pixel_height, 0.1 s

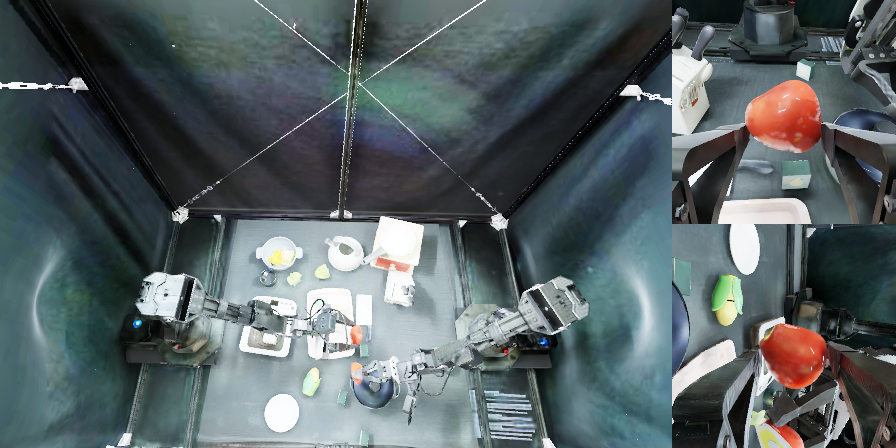R 98 1084 95, -92 36 -17, -36 -93 -4, 47. L 85 1104 202, 94 33 -5, -3 -5 -100, 49. Camera 1259, 3 89 45, 100 -3 0

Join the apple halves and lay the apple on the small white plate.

R369365180505506512493 L350337160498501486494
